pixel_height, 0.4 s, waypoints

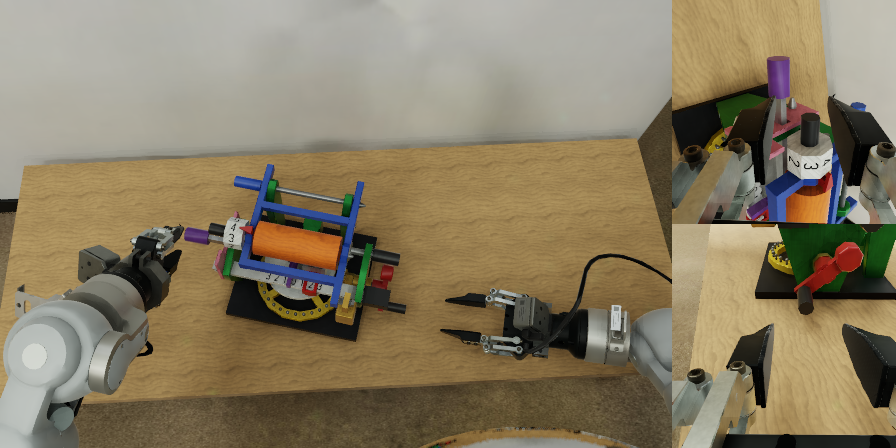R 171 942 273, -94 26 20, 20 -1 98, 48. L -216 818 341, 15 71 69, 17 -70 69, 36. Camera 1214, 0 91 41, 100 0 0

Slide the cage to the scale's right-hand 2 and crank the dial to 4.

done
